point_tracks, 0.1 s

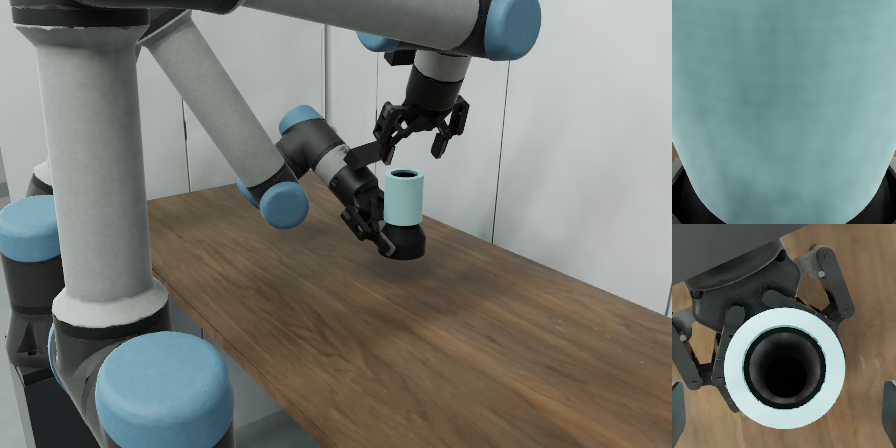R 118 -107 1019, -18 72 67, 90 -15 40, 85. L 114 28 1089, 63 73 -27, -64 28 -72, 77. Camera 502, 0 -93 -36
0: (432.5, 89.7, 0.940)
1: (382.3, 159.5, 0.998)
2: (439.5, 152.1, 1.041)
10: (358.4, 189.5, 1.121)
11: (387.2, 250.1, 1.054)
12: (419.8, 232.5, 1.124)

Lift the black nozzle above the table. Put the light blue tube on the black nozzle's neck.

0: (443.1, 80.9, 0.913)
1: (391.0, 153.0, 0.972)
2: (449.5, 145.6, 1.014)
10: (358.4, 208.7, 1.133)
11: (393.6, 266.0, 1.081)
12: (412.5, 255.2, 1.122)
